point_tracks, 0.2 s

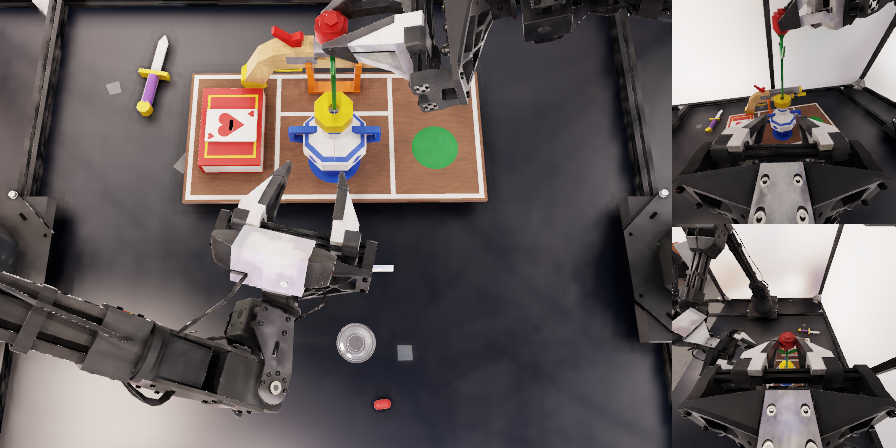R 0 -163 446, -93 9 35, 1 -97 26, 26. L -23 -47 542, 21 -86 46, 98 20 -7, 50. Camera 693, -1 -27 -96
0: (484.0, -5.4, 0.404)
1: (335.9, 53.5, 0.440)
2: (336.4, 5.1, 0.452)
10: (282.7, 285.9, 0.487)
11: (347.0, 184.6, 0.540)
12: (279.9, 170.9, 0.544)

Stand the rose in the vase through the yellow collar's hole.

0: (481.3, 1.6, 0.411)
1: (336.1, 52.3, 0.449)
2: (336.4, 17.5, 0.458)
10: (282.9, 285.9, 0.487)
11: (347.3, 184.6, 0.540)
12: (279.7, 170.9, 0.545)
